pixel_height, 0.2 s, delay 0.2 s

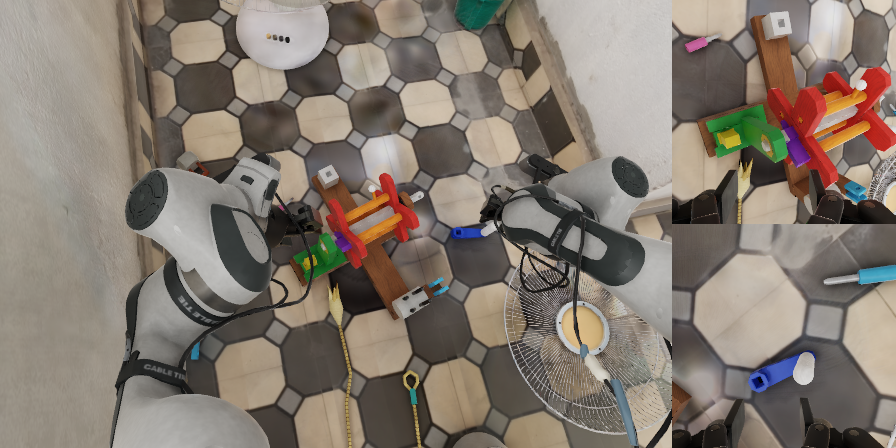R 430 883 285, -15 98 10, 90 17 -40, 48. L -3 740 208, 48 87 15, 83 -50 24, 60. Camera 1003, 8 95 30, 100 -8 0

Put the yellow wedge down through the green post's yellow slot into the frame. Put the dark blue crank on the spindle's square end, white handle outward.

R486222123494537489501 L310223296516535511501
